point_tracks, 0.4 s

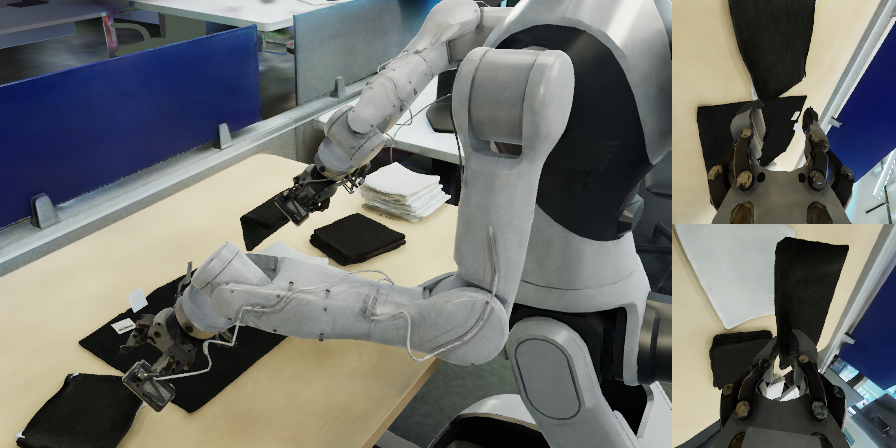R -81 -32 1293, -48 56 68, -68 -72 11, 13. L -306 216 955, -68 54 49, -69 -69 -20, 50. Camera 740, -1 -88 -48
0: (324.3, 175.0, 1.212)
1: (303.3, 214.8, 1.292)
2: (293.0, 203.8, 1.295)
10: (185.0, 325.3, 0.896)
11: (125.5, 346.0, 0.947)
12: (159.0, 374.5, 0.962)

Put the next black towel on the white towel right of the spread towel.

0: (299.0, 179.0, 1.201)
1: (277.0, 216.7, 1.281)
2: (270.6, 210.0, 1.283)
10: (184.9, 325.2, 0.896)
11: (125.3, 345.9, 0.947)
12: (159.0, 374.6, 0.962)
